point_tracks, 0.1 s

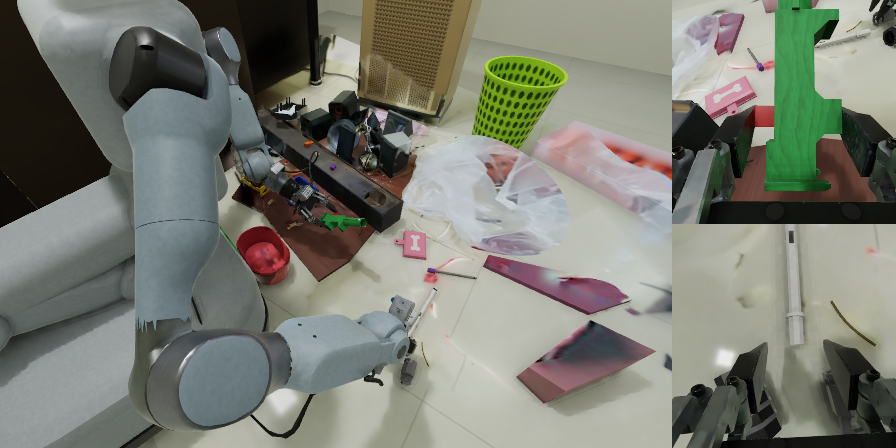R 175 310 866, 31 34 89, 81 39 -43, 45. L -8 -9 1026, 81 58 -1, -55 76 -35, 57. Camera 893, 0 -68 -74
0: (394.6, 338.7, 0.759)
1: (390.6, 333.4, 0.880)
2: (412.4, 346.5, 0.852)
10: (302.7, 199.2, 1.028)
11: (326.6, 230.5, 1.013)
12: (340.1, 212.1, 1.040)

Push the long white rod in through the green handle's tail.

0: (394.9, 342.5, 0.763)
1: (394.3, 335.5, 0.881)
2: (410.3, 345.3, 0.861)
10: (302.7, 199.2, 1.028)
11: (330.2, 225.6, 1.020)
12: (336.7, 216.8, 1.033)
